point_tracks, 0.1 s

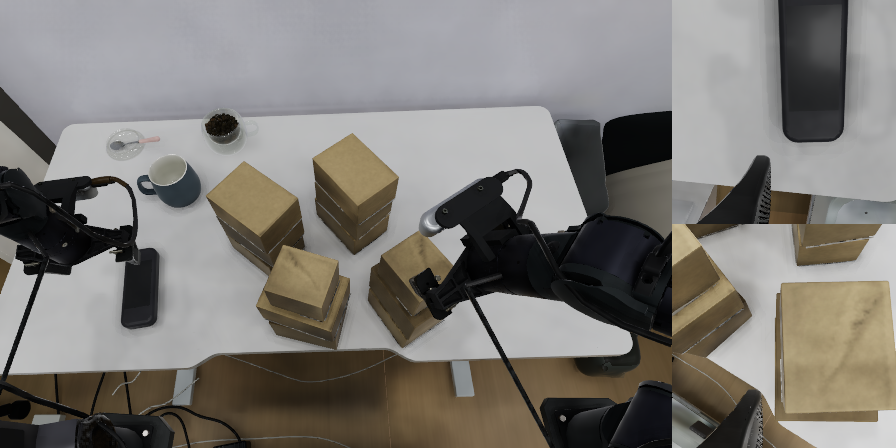R 143 47 515, -25 7 97, 82 -51 25, 100. L -365 57 642, 1 39 92, 99 -15 5, 100. Camera 770, -3 -48 -88
0: (515.8, 264.0, 0.399)
1: (413.8, 288.1, 0.500)
2: (486.3, 236.9, 0.530)
10: (51.1, 232.1, 0.531)
11: (140.1, 254.7, 0.645)
12: (61.7, 266.5, 0.639)

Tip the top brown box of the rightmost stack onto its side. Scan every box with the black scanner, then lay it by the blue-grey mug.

0: (513.2, 261.1, 0.399)
1: (410.7, 283.9, 0.500)
2: (483.5, 232.8, 0.530)
10: (55.6, 221.6, 0.556)
11: (140.6, 247.6, 0.668)
12: (64.9, 259.7, 0.662)
